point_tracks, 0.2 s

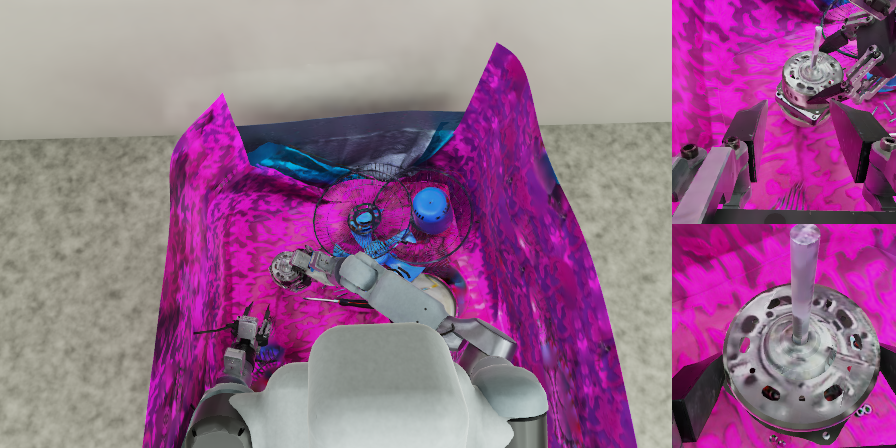R -140 125 1536, -67 1 75, 32 -90 30, 89. L -194 210 1371, 14 -61 78, 98 17 -5, 40. Camera 1583, 0 -31 -95
0: (313.8, 269.6, 1.446)
1: (280.6, 285.2, 1.519)
2: (293.7, 250.0, 1.552)
10: (247.6, 342.7, 1.277)
11: (271.9, 308.1, 1.369)
12: (248.9, 304.0, 1.372)

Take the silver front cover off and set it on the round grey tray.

0: (313.0, 267.7, 1.431)
1: (281.8, 276.7, 1.510)
2: (290.0, 254.4, 1.530)
10: (247.6, 342.7, 1.277)
11: (271.8, 308.1, 1.369)
12: (248.9, 304.0, 1.372)
